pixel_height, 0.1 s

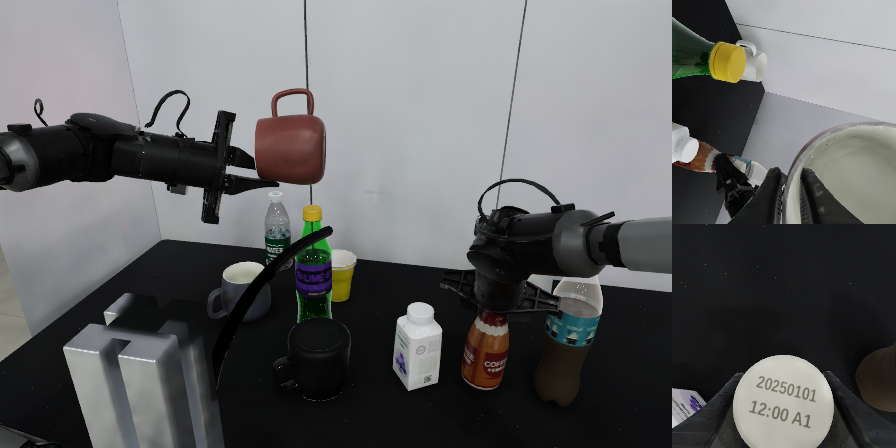R 226 368 538, 25 77 59, 91 3 -42, 36. L -92 191 592, 86 30 41, 19 -94 29, 9. Camera 512, 0 41 91, 100 0 0

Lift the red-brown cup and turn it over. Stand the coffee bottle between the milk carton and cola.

R495315131498499496464 L277178322492499490491
